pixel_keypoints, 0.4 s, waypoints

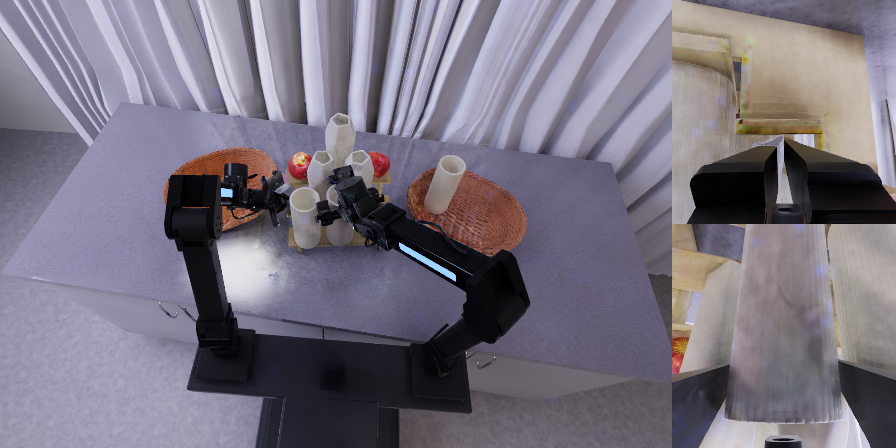R 15 -56 922, -25 -27 93, -95 26 -18, 75. L -123 -63 1059, 82 3 56, -30 -82 49, 0. Camera 990, 2 -53 -85

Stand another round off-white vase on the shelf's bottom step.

R519490513524465513486480511 L420474508456476515458486509
